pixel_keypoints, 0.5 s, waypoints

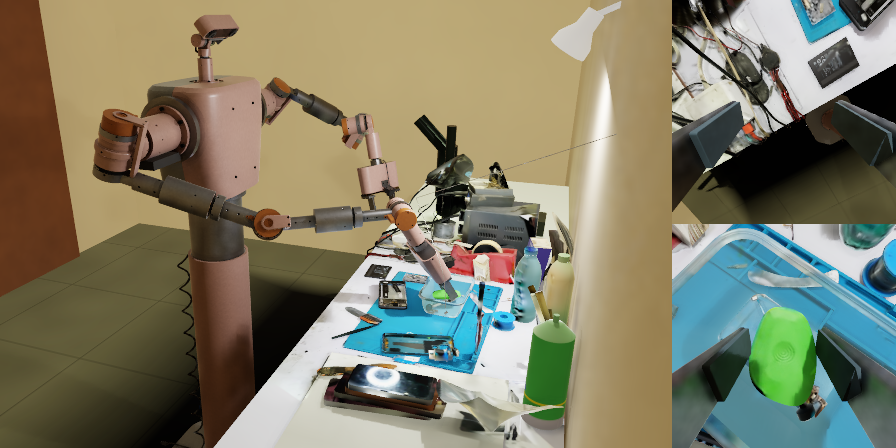R 303 178 1592, 52 75 41, 23 34 -91, 54. L 154 -35 1889, 17 98 14, -76 22 -61, 78. Camera 762, 0 -94 -34

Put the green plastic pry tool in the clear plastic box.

R590559505604595509617617500 L542429500536490498559479502
